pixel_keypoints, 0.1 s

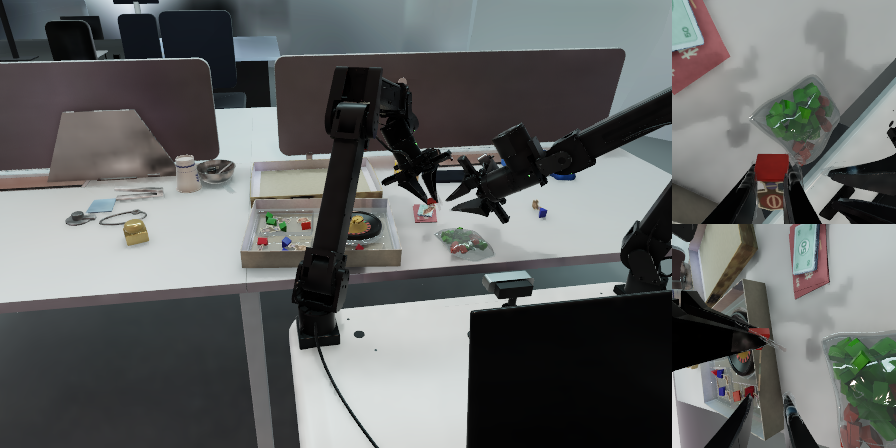R 252 -45 1020, -65 31 69, 62 75 25, 23. L 213 -58 1073, 48 86 18, 76 -30 -58, 20. Camera 559, 0 -88 -48

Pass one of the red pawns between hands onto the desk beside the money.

R663440500607454499619480501 L572389501603455502593462495
